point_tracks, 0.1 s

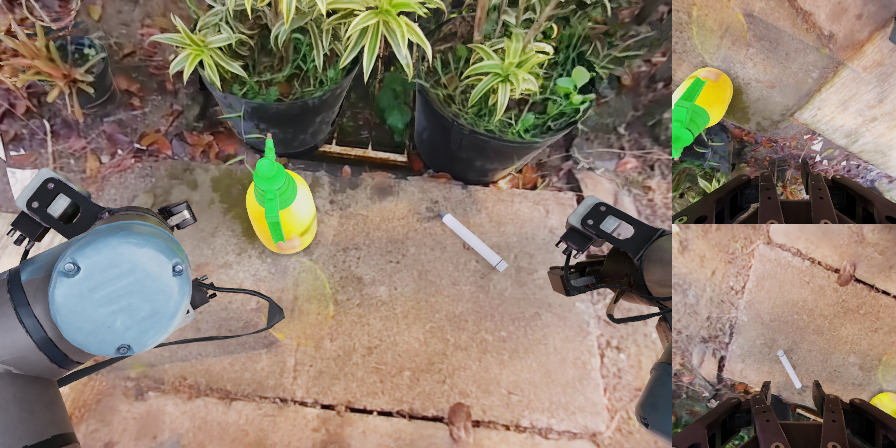R 334 62 577, -1 9 100, -96 27 -4, 52. L -255 4 521, -43 -12 90, -84 43 -34, 32. Camera 867, 0 -37 -93
0: (639.1, 269.9, 0.457)
1: (599.6, 261.1, 0.578)
2: (551.0, 275.5, 0.576)
10: (132.4, 242.9, 0.414)
11: (112.7, 236.6, 0.512)
12: (154.4, 218.6, 0.530)

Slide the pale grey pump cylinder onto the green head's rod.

0: (624.6, 260.9, 0.480)
1: (588.4, 256.2, 0.601)
2: (543.3, 272.1, 0.597)
10: (167.6, 236.4, 0.429)
11: (135.1, 234.6, 0.523)
12: (173.7, 214.5, 0.543)
